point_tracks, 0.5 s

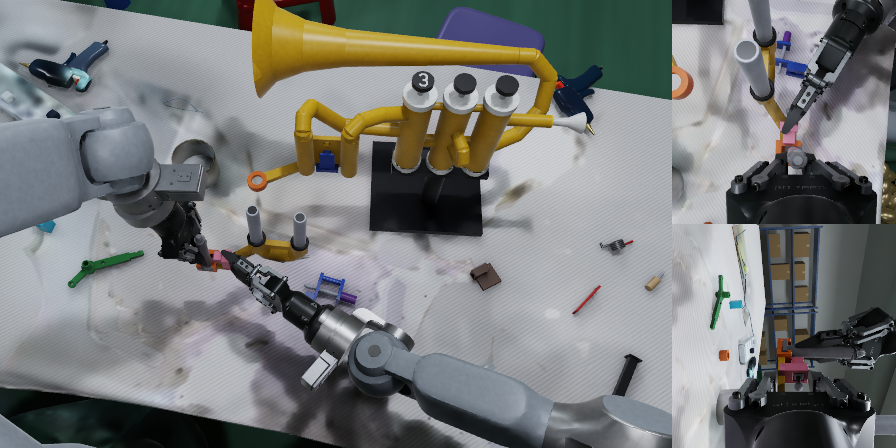R -175 59 938, -82 -53 20, 6 -44 -90, 35. L -209 54 921, 19 46 87, -5 89 -46, 16. Camera 1046, 0 -42 -91
0: (287.7, 301.6, 0.914)
1: (229.8, 266.5, 0.963)
2: (226.1, 253.6, 0.914)
10: (172.1, 223.4, 0.817)
11: (202.9, 268.5, 0.913)
12: (206.4, 247.9, 0.930)

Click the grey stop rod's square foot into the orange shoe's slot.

0: (286.9, 302.2, 0.913)
1: (228.0, 262.8, 0.946)
2: (226.7, 258.1, 0.928)
10: (170.9, 222.5, 0.818)
11: (200.2, 277.0, 0.907)
12: (206.9, 238.1, 0.938)
